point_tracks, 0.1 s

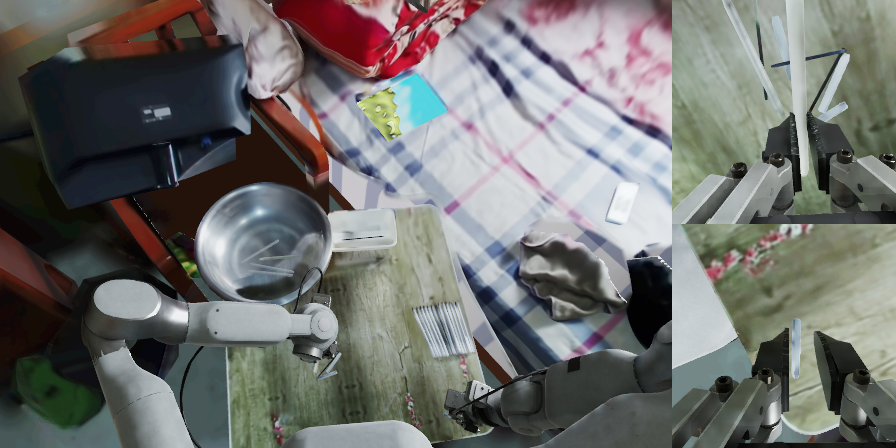R 280 447 1174, -22 37 90, 30 -85 42, 19. L -44 329 1232, -1 45 89, 98 18 -9, 7. Camera 1336, 0 -44 -90
0: (477.1, 409.7, 1.066)
1: (451.5, 419.7, 1.166)
2: (454.8, 403.0, 1.183)
10: (317.2, 344.5, 1.124)
11: (323.8, 356.7, 1.230)
12: (313.3, 354.4, 1.233)

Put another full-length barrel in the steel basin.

0: (477.2, 409.6, 1.066)
1: (451.5, 419.7, 1.166)
2: (454.8, 402.9, 1.183)
10: (317.4, 343.1, 1.115)
11: (322.8, 354.9, 1.222)
12: (315.0, 353.2, 1.224)
